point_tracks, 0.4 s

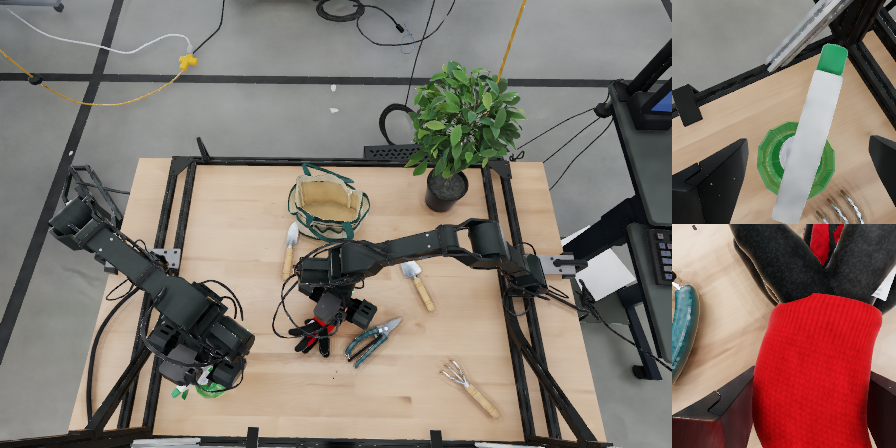R -10 221 973, -19 69 70, -86 -46 22, 49. L -285 305 806, -26 80 53, -90 -40 16, 66. Camera 1015, 0 -42 -91
0: (341.9, 285.4, 0.889)
1: (344.0, 321.2, 0.965)
2: (320.0, 306.9, 0.980)
10: (200.4, 335.1, 0.742)
11: (178.3, 364.2, 0.813)
12: (213.9, 383.4, 0.800)

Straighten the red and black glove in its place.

0: (341.8, 286.0, 0.893)
1: (349.7, 324.8, 0.965)
2: (314.9, 304.1, 0.988)
10: (200.6, 335.8, 0.744)
11: (189.8, 370.8, 0.811)
12: (202.6, 377.7, 0.806)
